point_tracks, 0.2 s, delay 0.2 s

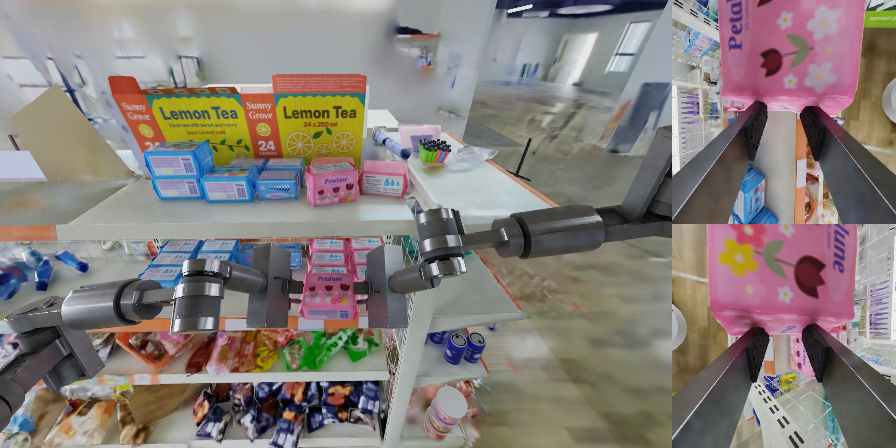R 58 180 692, -36 35 87, 1 -93 38, 31. L -91 178 694, 36 34 87, 2 93 -37, 31. Base. Head 0 33. Camera 732, 0 -84 -55
0: (382.6, 287.8, 0.588)
1: (358.9, 305.1, 0.683)
2: (358.6, 284.7, 0.702)
10: (273.7, 287.1, 0.590)
11: (299.9, 304.3, 0.684)
12: (300.5, 283.6, 0.703)
base: (0.000, 0.000, 0.000)
head: (0.000, 0.576)

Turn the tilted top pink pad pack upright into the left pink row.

0: (380.0, 322.1, 0.630)
1: (357.4, 317.1, 0.742)
2: (357.5, 298.5, 0.742)
10: (278.5, 322.0, 0.632)
11: (303.0, 316.6, 0.744)
12: (302.6, 298.1, 0.744)
